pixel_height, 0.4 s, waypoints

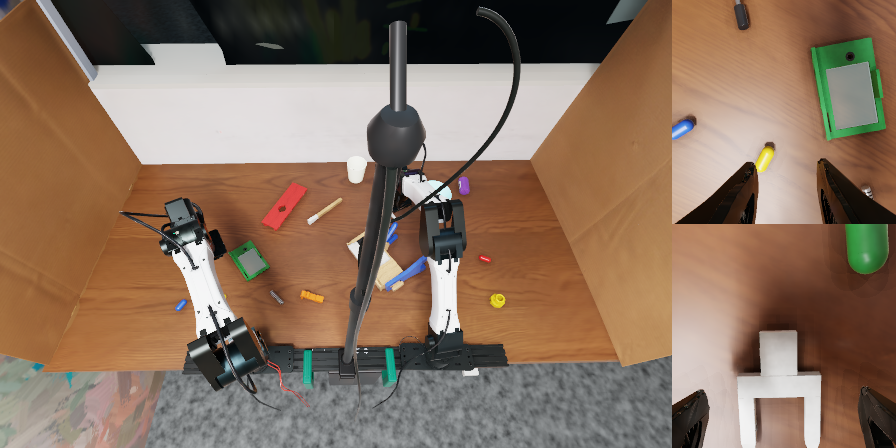R 195 962 690, -12 96 24, 89 0 46, 70. L -338 781 416, -19 91 36, 88 0 48, 27. Camera 995, 1 84 55, 100 -1 0

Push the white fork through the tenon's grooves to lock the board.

R386213014499499500501 L208253215500500500501
